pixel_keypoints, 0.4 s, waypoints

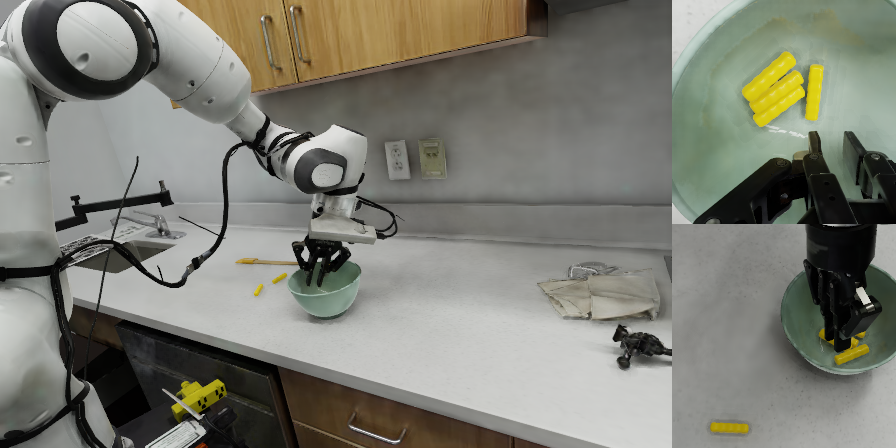R -49 127 889, -22 91 35, -95 -12 -30, 22. Camera 467, -17 -93 -32

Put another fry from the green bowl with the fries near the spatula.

R489535517489606515469604514
